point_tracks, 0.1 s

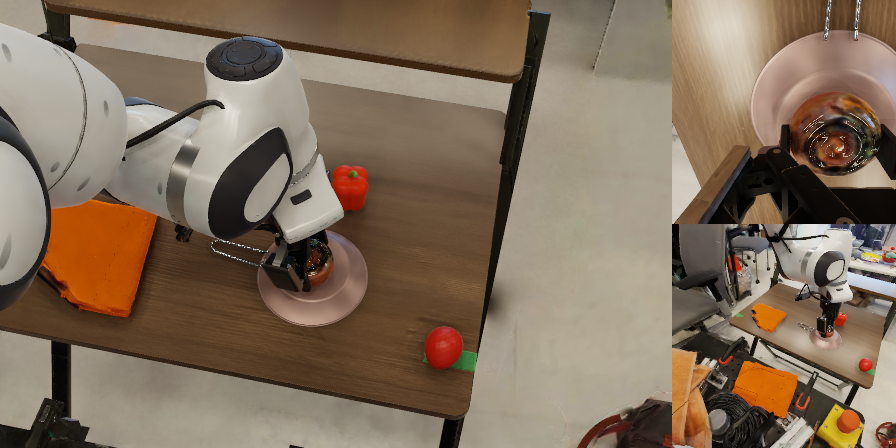R -31 46 1079, 14 56 82, 31 -81 50, 62. Camera 987, 0 -52 -85
0: (292.6, 204.4, 0.981)
1: (298.8, 291.6, 1.058)
2: (321.3, 234.7, 1.100)

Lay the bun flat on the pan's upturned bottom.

0: (295.9, 201.1, 0.982)
1: (306.9, 273.6, 1.070)
2: (318.7, 244.7, 1.091)
